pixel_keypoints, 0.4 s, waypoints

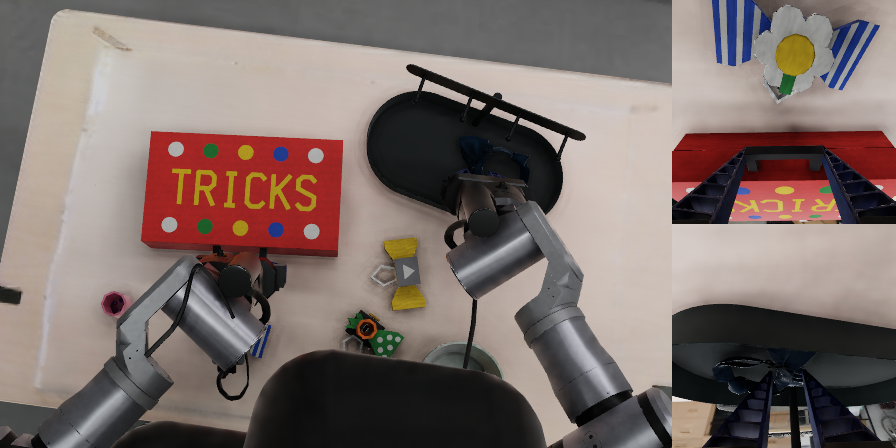R 209 -71 1231, 5 -28 96, -99 -11 2, 33. L -136 58 1179, 1 -7 100, -100 -4 1, 76. Camera 1222, 0 -18 -98

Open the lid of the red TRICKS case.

R656461462665432466625426466 L389567468369545471434549471
